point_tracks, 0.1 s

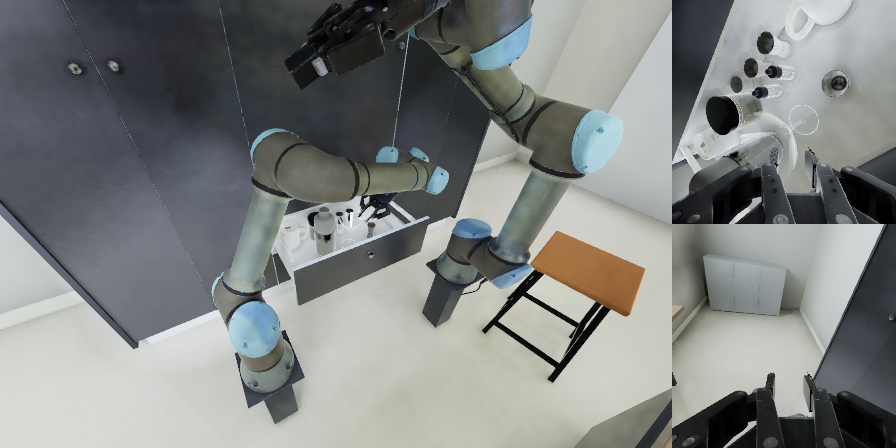R -46 -196 338, -84 53 15, -34 -71 62, 34. L 114 -29 1073, -53 65 54, 80 59 9, 32. Camera 821, 0 -78 -63
0: (381.4, 8.2, 0.320)
1: (305.5, 77.5, 0.321)
2: (294.6, 62.2, 0.355)
10: (383.1, 195.6, 1.008)
11: (369.5, 220.6, 1.075)
12: (359.1, 212.9, 1.070)

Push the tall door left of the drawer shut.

0: (381.4, 8.2, 0.320)
1: (305.6, 77.6, 0.321)
2: (294.5, 62.2, 0.355)
10: (385.4, 193.3, 1.000)
11: (371.5, 218.5, 1.067)
12: (361.2, 210.9, 1.063)
